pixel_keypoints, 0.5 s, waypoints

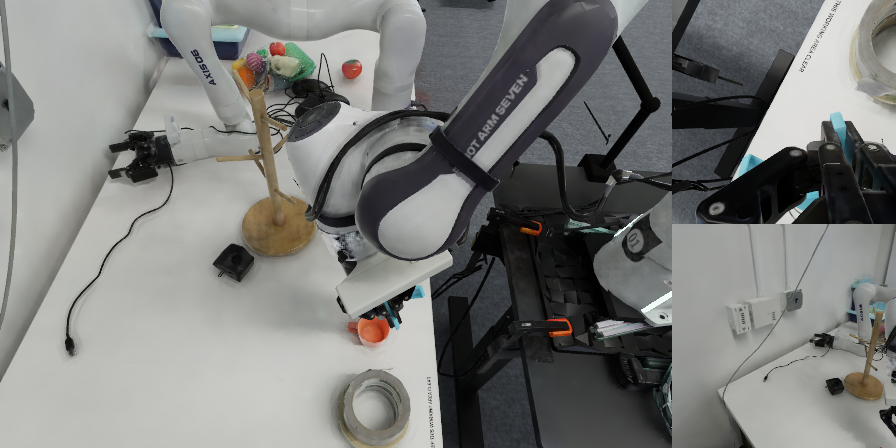R 87 143 646, 33 74 59, -89 46 -8, 8. Camera 752, 0 -59 -80

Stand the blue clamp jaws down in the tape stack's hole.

R479642424549738306537754311
